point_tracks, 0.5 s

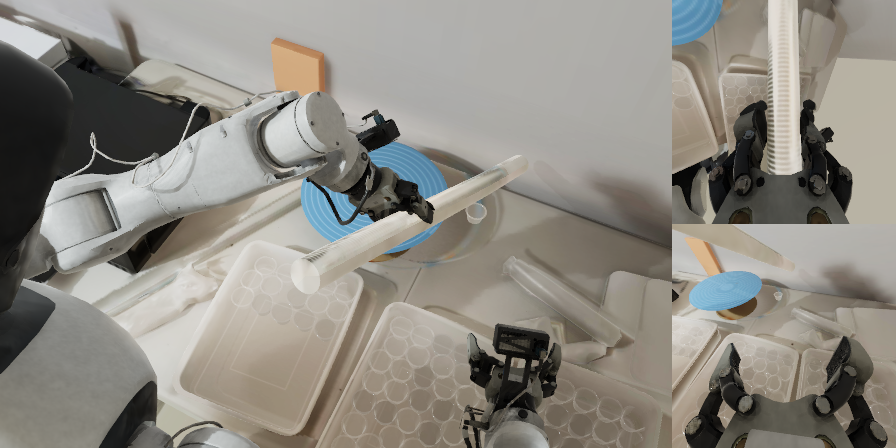R 270 179 973, 18 -62 76, 98 15 -11, 120. L 118 -8 957, 67 44 60, 73 -25 -64, 40. Camera 1108, 0 -59 -81
0: (514.5, 406.1, 0.882)
1: (465.7, 332.9, 0.981)
2: (557.9, 348.1, 0.966)
10: (363.1, 180.7, 0.885)
11: (430.5, 213.7, 0.938)
12: (398.4, 223.8, 0.976)

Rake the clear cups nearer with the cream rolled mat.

0: (514.5, 405.9, 0.882)
1: (465.7, 332.9, 0.981)
2: (557.9, 348.0, 0.966)
10: (370.9, 253.4, 0.910)
11: (422.5, 271.8, 0.989)
12: (411.8, 274.7, 1.001)
